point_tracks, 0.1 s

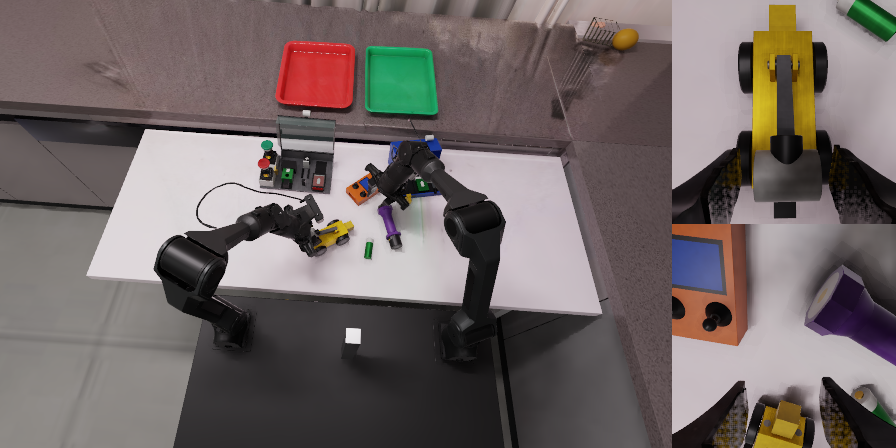R 120 -74 1058, -32 45 84, 65 75 -15, 41. L -65 30 1005, 42 20 89, 46 80 -40, 51. Camera 995, 2 -46 -89
0: (395.4, 176.3, 0.958)
1: (369.8, 191.4, 1.063)
2: (383.6, 206.7, 1.054)
10: (290.0, 226.6, 0.899)
11: (318.4, 245.1, 0.991)
12: (307.3, 224.7, 1.019)

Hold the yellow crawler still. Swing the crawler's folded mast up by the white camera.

0: (388.4, 183.3, 0.961)
1: (362.2, 200.5, 1.060)
2: (374.7, 216.2, 1.046)
10: (290.0, 226.6, 0.899)
11: (318.4, 245.4, 0.991)
12: (307.3, 224.6, 1.020)
